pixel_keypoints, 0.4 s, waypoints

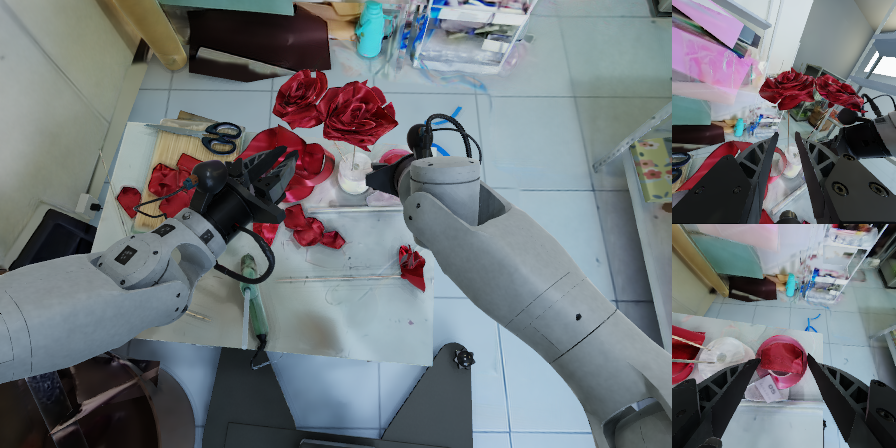R 116 -100 744, -4 -29 96, 100 -5 3, 68. L -73 -103 627, 59 -67 45, 79 38 -48, 27. Camera 734, 1 -32 -95

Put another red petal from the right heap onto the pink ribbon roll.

R587441452540424458595416460 L393475500463403498437387502
